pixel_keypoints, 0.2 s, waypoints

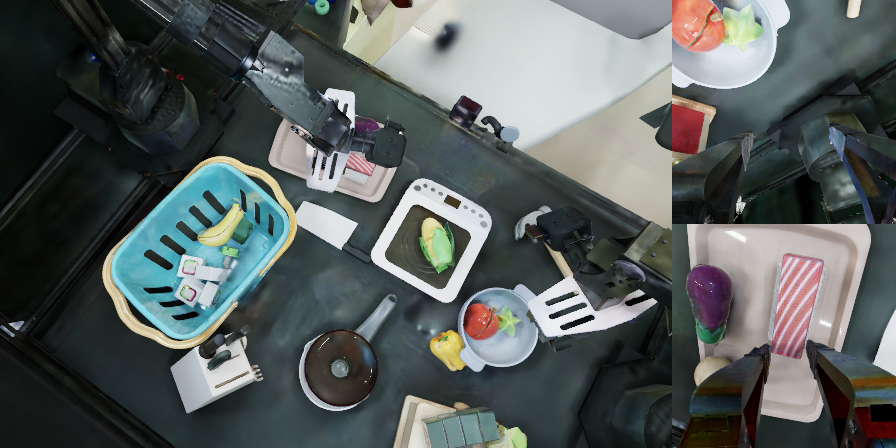R 0 -118 762, 16 7 99, -21 98 -4, 26. L 314 138 578, 19 48 86, 93 -35 -2, 60. Camera 757, 0 -27 -96

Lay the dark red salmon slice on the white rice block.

R485369515499384512495409514 L771613501771641500710676500
